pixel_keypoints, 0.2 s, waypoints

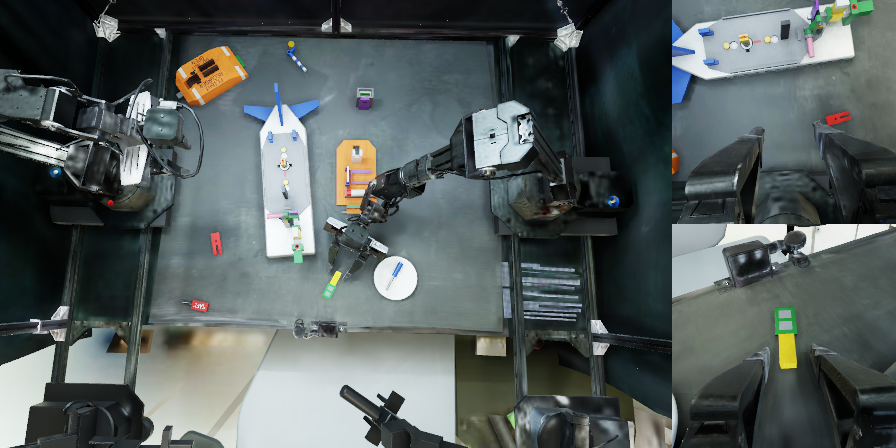R 5 112 946, -44 87 23, -88 -47 9, 32. L -275 -119 739, 48 17 86, -3 98 -18, 38. Camera 963, 0 -18 -98

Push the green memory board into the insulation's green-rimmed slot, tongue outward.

R525506503513582503491564503 L288367500348427499351378500
